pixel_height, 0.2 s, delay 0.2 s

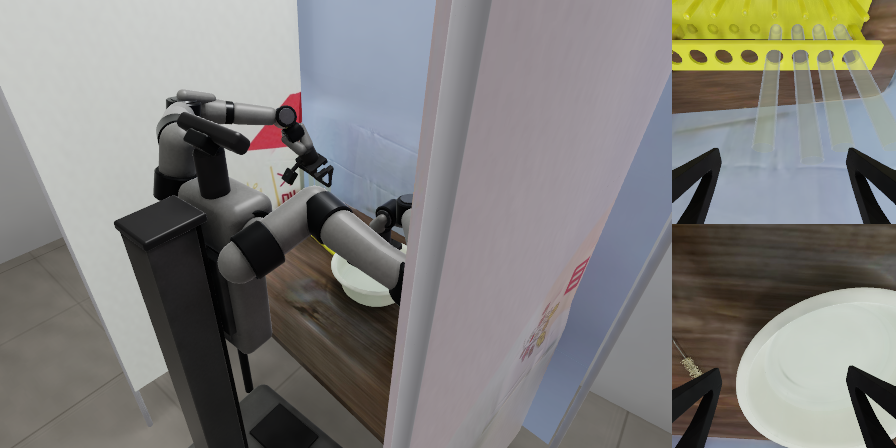R 112 742 871, 2 100 -1, -74 2 67, 89. L -51 676 1257, 34 91 25, -58 -1 81, 89. Camera 909, 0 56 83, 100 0 0

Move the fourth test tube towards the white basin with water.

L321179231500501500498
